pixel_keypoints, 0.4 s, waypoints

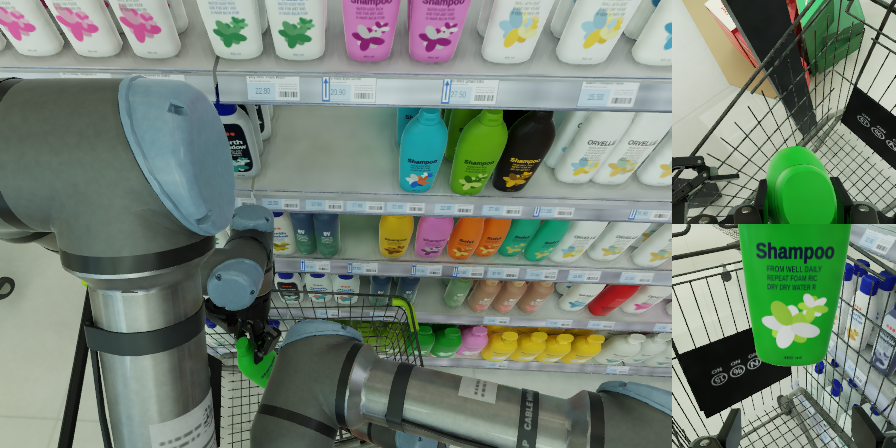R -77 375 1036, -75 -5 67, 45 -77 45, 77. L -174 261 942, -10 87 48, -80 -36 48, 44. Camera 749, -2 -52 -85

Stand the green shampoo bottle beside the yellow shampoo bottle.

R480750509431763506455698513 L416622500411687490419696510
